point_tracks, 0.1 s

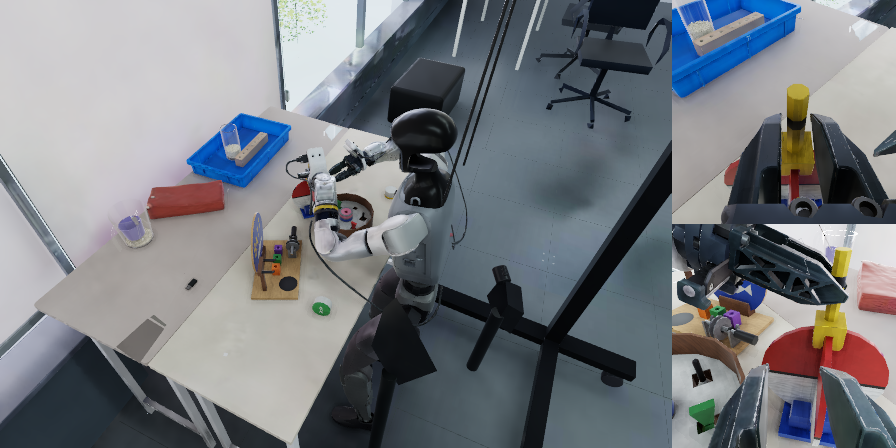R -11 -148 1326, -85 49 -19, -49 -61 63, 28. L -77 -168 1302, -30 -38 88, 95 -20 24, 15. Camera 966, 1 -71 -70
0: (364.8, 159.1, 1.349)
1: (336.4, 180.8, 1.311)
2: (328.9, 172.5, 1.341)
10: (321.5, 180.7, 1.197)
11: (316.5, 168.4, 1.306)
12: (305.4, 170.3, 1.298)

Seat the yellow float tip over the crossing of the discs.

0: (362.5, 156.8, 1.335)
1: (335.7, 182.5, 1.308)
2: (329.0, 175.8, 1.330)
10: (321.5, 180.4, 1.197)
11: (319.7, 167.3, 1.308)
12: (302.0, 170.4, 1.294)
